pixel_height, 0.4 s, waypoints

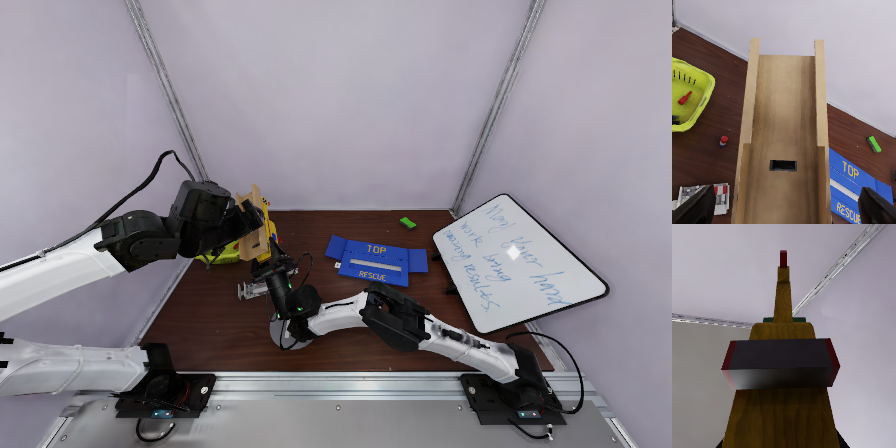R -194 428 444, -38 -57 73, -89 45 -11, 44. L -231 351 448, 11 46 88, 87 -47 14, 91. Camera 651, 0 63 78, 100 1 0

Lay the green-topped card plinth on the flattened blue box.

R265245222500500500456 L249220285500500506501
